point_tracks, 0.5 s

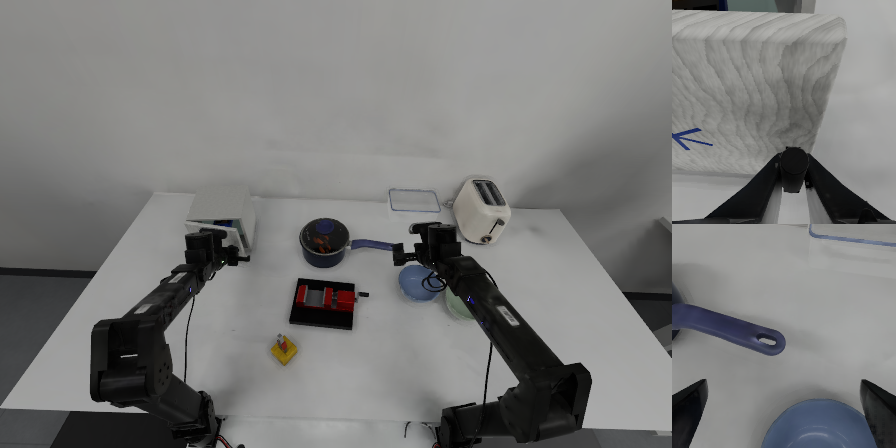R 226 73 815, -14 -10 99, 99 -9 13, 87. L -329 84 880, 7 -15 99, 99 11 -6, 13. Camera 824, 3 -68 -73
0: (431.7, 257.8, 0.697)
1: (394.9, 250.5, 0.808)
2: (429.5, 246.9, 0.822)
10: (213.6, 261.3, 0.761)
11: (237.8, 251.1, 0.879)
12: (227.7, 249.9, 0.880)

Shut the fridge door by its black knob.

0: (431.7, 257.8, 0.697)
1: (394.8, 250.5, 0.808)
2: (429.6, 246.9, 0.822)
10: (221.4, 254.4, 0.781)
11: (240.1, 243.6, 0.898)
12: (233.9, 243.2, 0.899)
